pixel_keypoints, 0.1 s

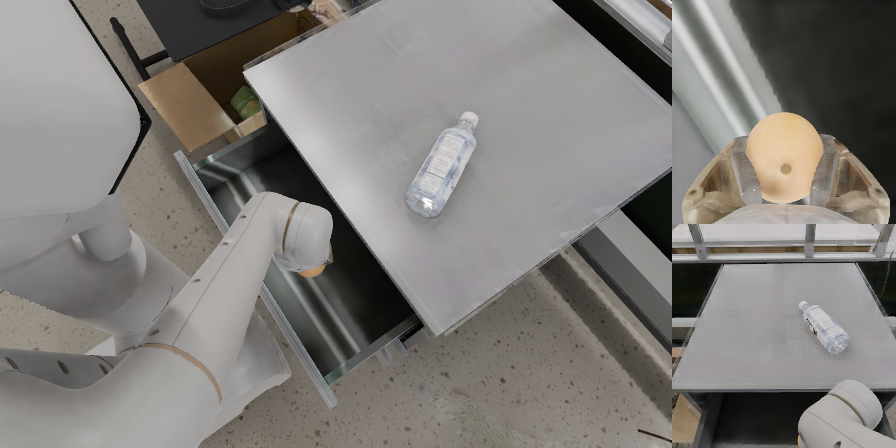R -52 70 869, 6 24 97, 99 -14 -3, 59. Camera 685, 0 -36 -93

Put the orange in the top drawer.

R468548549466566541484562543
